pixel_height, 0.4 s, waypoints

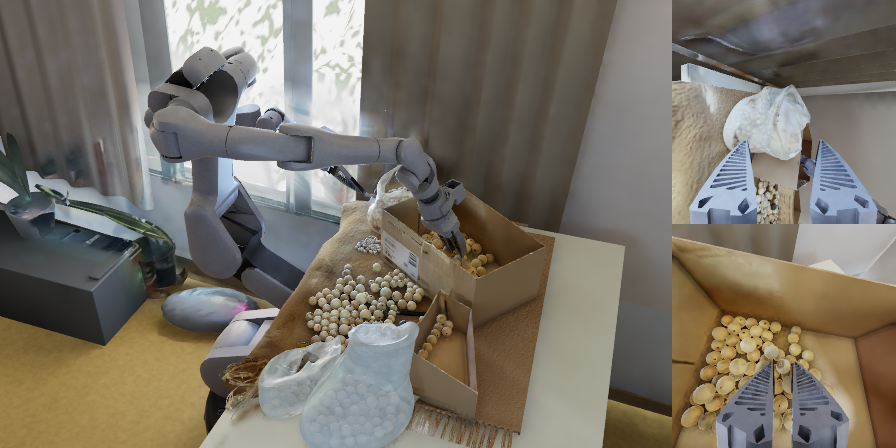R 338 1157 1562, 41 89 21, 62 -11 -78, 31. L 99 1058 1807, 88 37 -30, 34 -93 -15, 119. Camera 1232, 0 56 83, 100 0 0

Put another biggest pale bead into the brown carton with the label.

R440222206488465503499
